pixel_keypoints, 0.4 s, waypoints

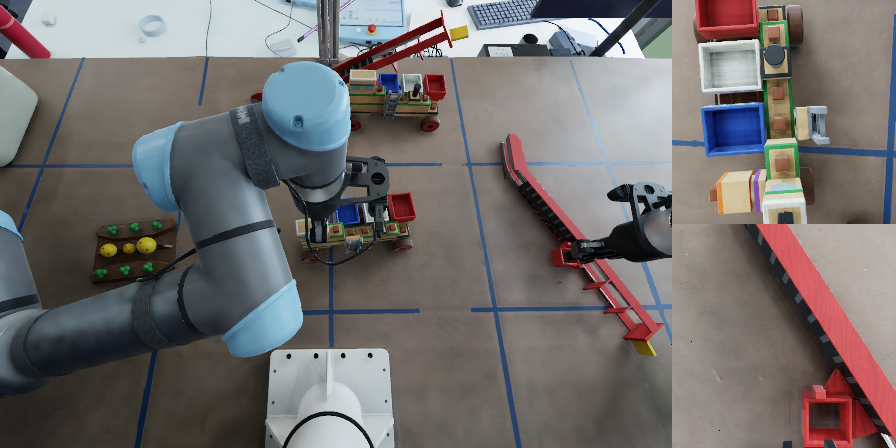R 546 71 632, -2 31 95, 100 5 1, 25. L -29 -6 537, -1 32 95, 1 95 -32, 1. Camera 699, 1 -32 -95

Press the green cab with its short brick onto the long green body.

R794527500731546500748548500 L481458511484502511484491507
